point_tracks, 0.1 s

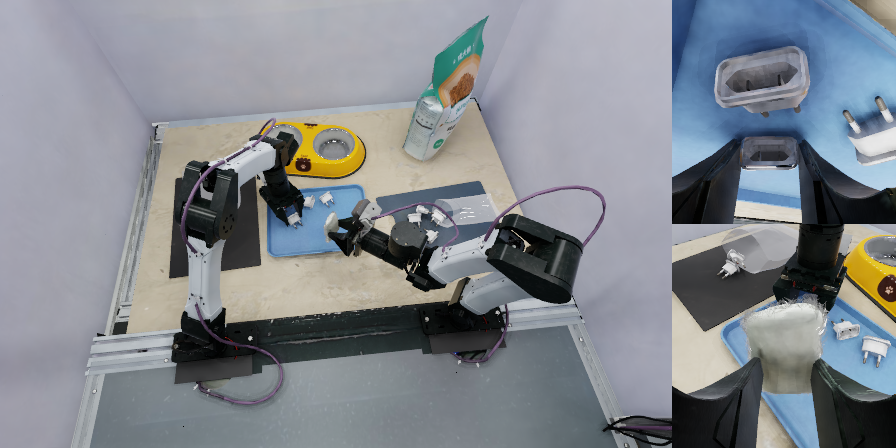R -5 11 847, -86 -43 27, 51 -76 40, 34. L -129 -23 1013, 5 54 84, 81 -52 28, 38. Camera 889, -2 -49 -87
0: (377.9, 250.9, 0.814)
1: (328.1, 237.2, 0.836)
2: (339.5, 220.2, 0.858)
10: (284.5, 190.8, 0.912)
11: (300.1, 211.1, 1.021)
12: (283.2, 221.4, 1.004)

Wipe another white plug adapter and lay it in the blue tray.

0: (377.9, 250.9, 0.814)
1: (331.8, 231.7, 0.843)
2: (336.0, 225.4, 0.851)
10: (284.5, 190.9, 0.912)
11: (302.4, 209.8, 1.023)
12: (280.7, 223.1, 1.002)
